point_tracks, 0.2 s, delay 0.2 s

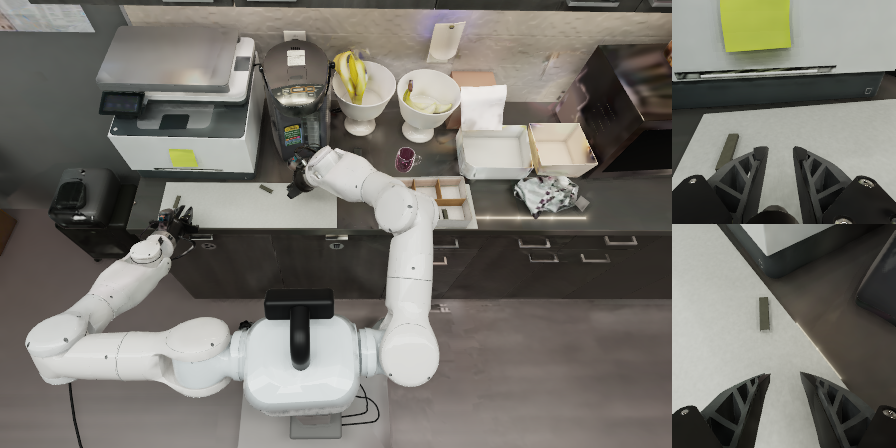R -144 -123 1318, -49 12 86, 55 -73 41, 22. L -481 -44 1286, 11 -59 80, 99 12 -5, 20. Camera 1167, 2 -48 -88
0: (307.8, 178.7, 1.215)
1: (288.3, 191.1, 1.310)
2: (296.0, 182.3, 1.327)
10: (169.6, 233.3, 1.190)
11: (192.2, 211.1, 1.285)
12: (180.0, 209.7, 1.287)

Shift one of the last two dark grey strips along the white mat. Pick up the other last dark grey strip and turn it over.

0: (298.0, 177.9, 1.224)
1: (278.4, 190.8, 1.316)
2: (285.8, 181.3, 1.335)
10: (158.5, 232.1, 1.191)
11: (181.4, 209.9, 1.286)
12: (169.1, 208.5, 1.288)
